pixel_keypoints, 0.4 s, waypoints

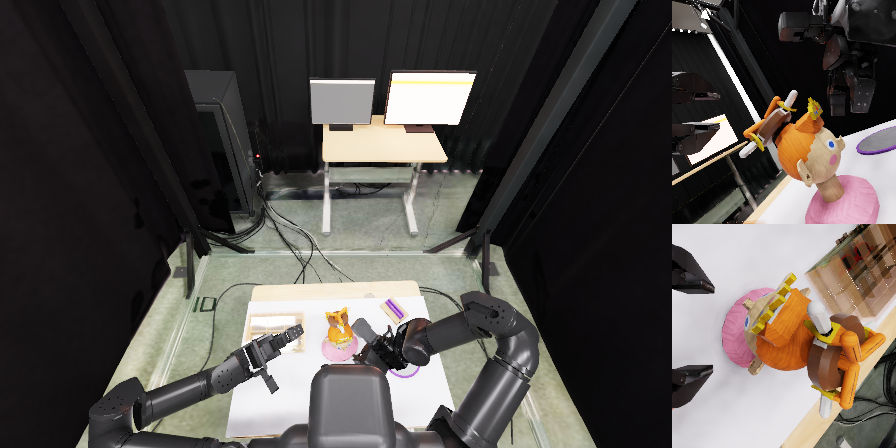R 93 457 1049, -37 33 87, 65 -58 49, 64. L -129 370 1008, 85 -38 38, -29 28 92, 22. Camera 1211, 2 -68 -73

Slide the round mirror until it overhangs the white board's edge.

R551684537530703527537674526 L432685500462657505464658495
